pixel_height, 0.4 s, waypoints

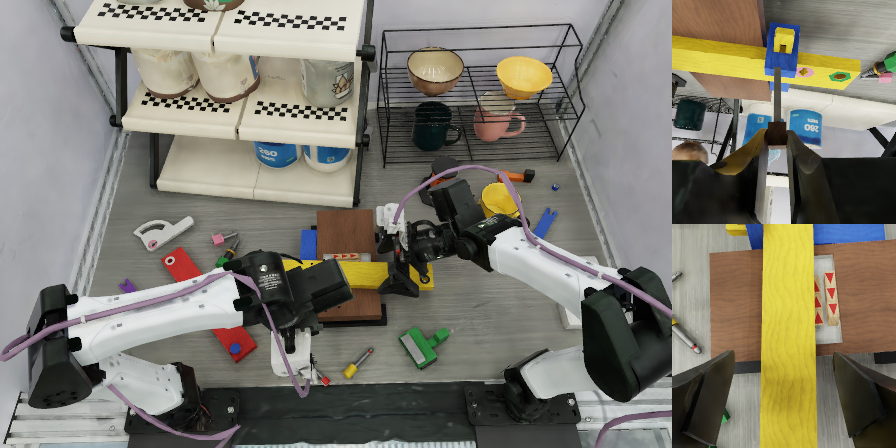R 76 834 423, -85 52 3, 4 2 100, 80. L -72 774 363, 7 92 39, -99 10 -4, 14. Camera 953, -1 85 53, 100 1 0

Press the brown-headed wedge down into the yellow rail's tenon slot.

R381265128503499502501 L300284179500500500486
